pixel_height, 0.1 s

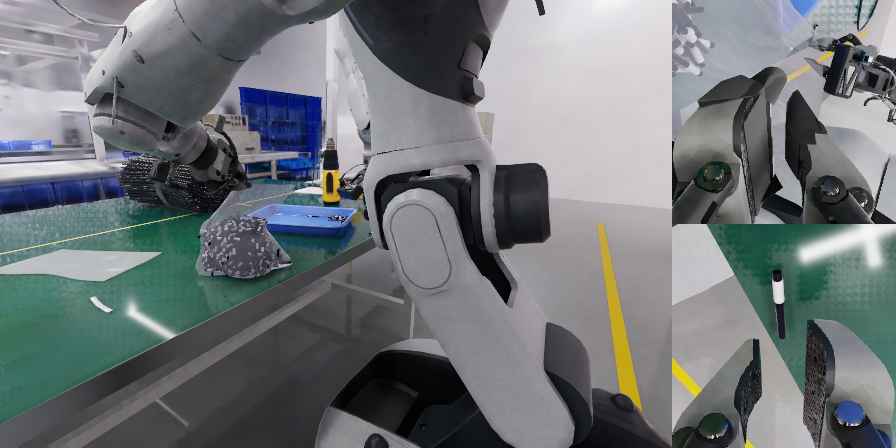R 110 234 909, 0 100 -1, -57 0 82, 18. L -185 91 655, 27 50 82, 17 -86 47, 0. Camera 273, 0 26 96, 100 0 0

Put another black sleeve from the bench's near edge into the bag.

R375226020500500500501
